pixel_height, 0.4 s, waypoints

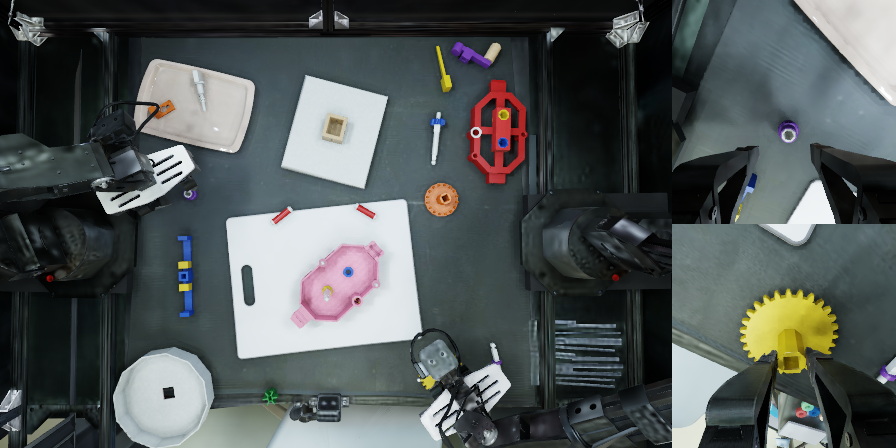R 214 665 -270, 0 100 0, 82 0 57, 21. L -283 642 75, 0 100 0, 87 0 49, 45. Camera 701, 1 100 3, 100 -1 0

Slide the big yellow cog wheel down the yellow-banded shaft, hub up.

R449383068500504500479 L178193059500500500501
